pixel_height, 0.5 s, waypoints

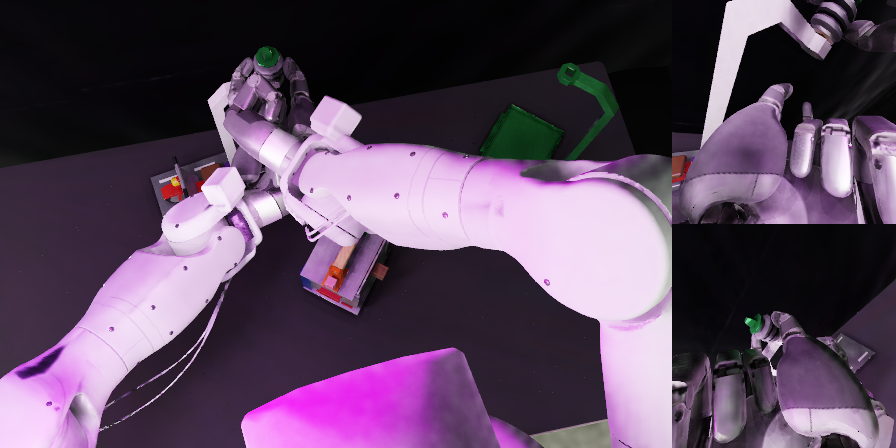R -84 740 440, 0 1 100, 100 5 0, 34, tips -51 -72 201, -49 -117 200, -28 -77 98, -6 -78 91, 12 -85 82. L -72 837 429, 9 -38 92, 97 25 1, 30, tips -47 77 196, -47 116 196, -26 79 99, -6 81 93, 13 87 83. Camera 1059, 0 96 30, 100 0 0

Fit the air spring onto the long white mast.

R269065316498499499485t500501500i500500500 L285108221500500500502t500501500i500500500
